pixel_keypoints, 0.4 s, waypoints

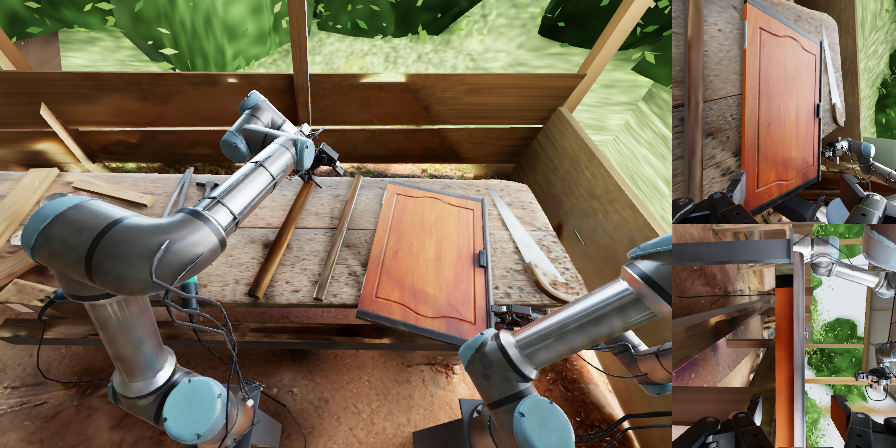R 508 294 954, -96 -17 20, -4 -65 -76, 66. L -11 -135 884, 69 59 42, 67 -31 -68, 87. Camera 939, 2 -62 -78

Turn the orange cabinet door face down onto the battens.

R686644504643637500650623508 L468395500509423496484446503
